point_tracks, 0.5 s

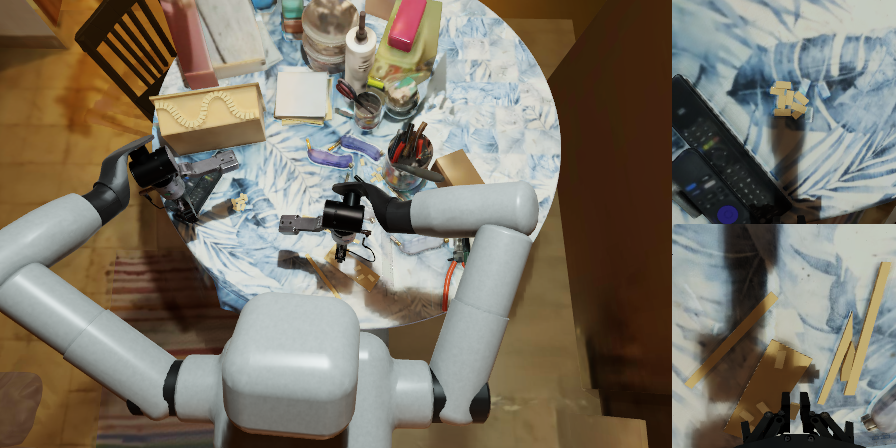R 16 61 1156, -1 29 96, 16 -94 29, 9. L -367 -40 1153, 0 29 96, 45 86 -26, 16. Camera 1177, 0 -29 -96
0: (343.1, 235.1, 1.041)
1: (341.3, 253.5, 1.152)
2: (343.1, 242.4, 1.160)
10: (174.5, 191.1, 1.038)
11: (193.2, 214.3, 1.148)
12: (188.0, 202.3, 1.158)

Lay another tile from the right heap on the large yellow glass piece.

0: (341.5, 241.9, 1.058)
1: (340.2, 258.2, 1.170)
2: (341.6, 249.7, 1.176)
10: (174.6, 191.1, 1.038)
11: (193.2, 214.2, 1.148)
12: (188.1, 202.4, 1.157)
